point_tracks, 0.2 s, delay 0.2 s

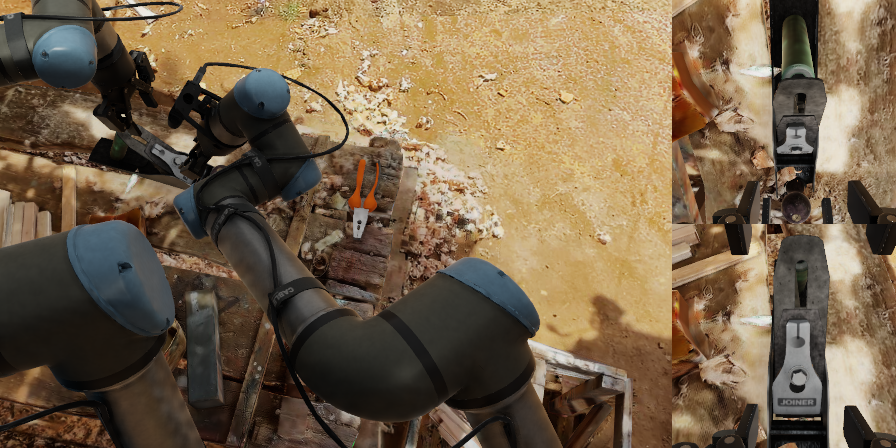R -269 -130 1142, -55 19 81, 32 -85 41, 60. L -342 -189 1078, 14 48 87, 31 -85 42, 60. Camera 1073, 0 -44 -90
0: (217.6, 135.3, 1.044)
1: (183.5, 172.3, 1.125)
2: (201.4, 137.9, 1.158)
10: (111.8, 70.4, 0.974)
11: (153.0, 100.1, 1.095)
12: (132.8, 135.4, 1.062)

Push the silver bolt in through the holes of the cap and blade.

0: (219.0, 123.9, 1.011)
1: (188.5, 165.4, 1.096)
2: (206.3, 130.1, 1.129)
10: (107.0, 62.5, 0.957)
11: (149.3, 93.6, 1.078)
12: (128.8, 129.1, 1.044)
